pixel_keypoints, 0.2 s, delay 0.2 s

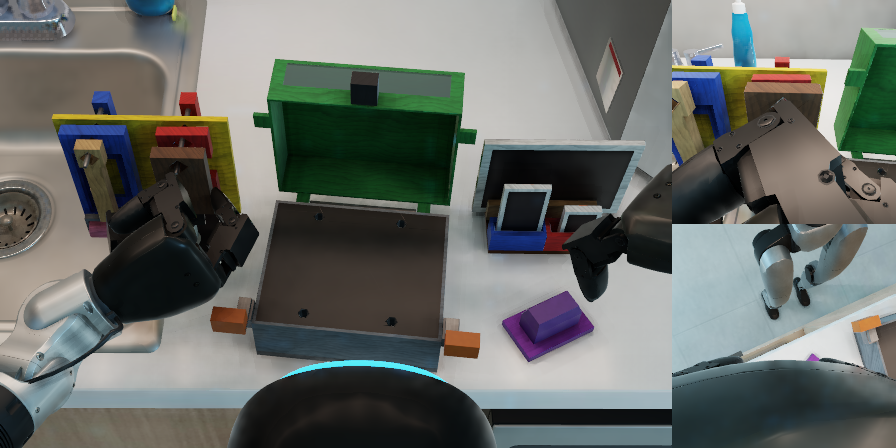R 221 62 704, -20 75 63, -90 -39 18, 54, tips -43 49 123, -43 112 117, -61 44 48. L -127 -19 813, 4 -56 83, 100 0 -5, 42, tips 40 61 123, 43 110 118, 60 45 48. Camera 757, -2 -59 -81

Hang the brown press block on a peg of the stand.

R861436500846657499744593501t500500500i500500500 L327593507380466507326466506i500501500
